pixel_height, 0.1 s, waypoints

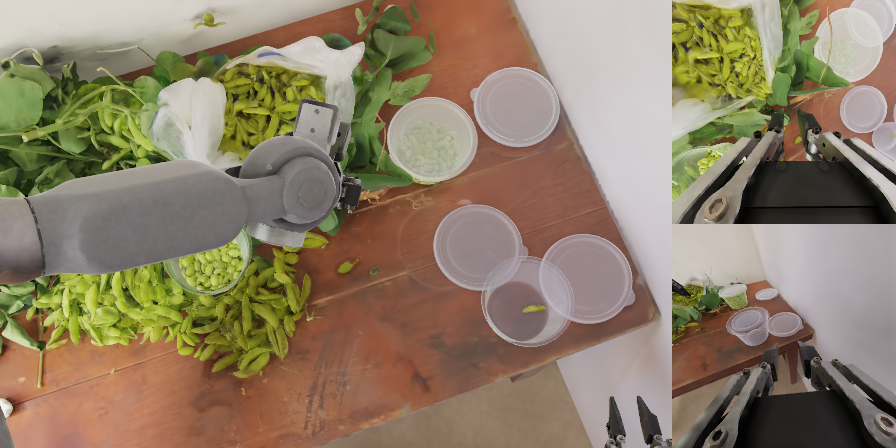R 343 1168 136, -2 49 87, 100 0 2, 30. L -1 1178 411, 15 93 33, 96 -6 -27, 18. Camera 1284, 0 96 29, 100 0 0

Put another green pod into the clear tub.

R626405116500500500499 L312176106497486502501
